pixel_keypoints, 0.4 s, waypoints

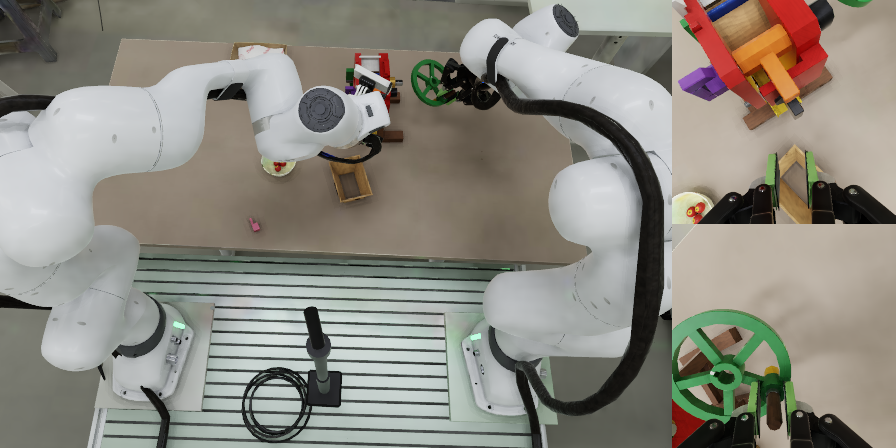R 263 -305 1183, -42 16 89, 77 59 26, 23. L 48 -193 1093, 21 -6 98, 89 42 -17, 28. Camera 1076, 1 -38 -92

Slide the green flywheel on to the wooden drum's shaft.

R649284507602301493607309493 L511359500530375501513364500
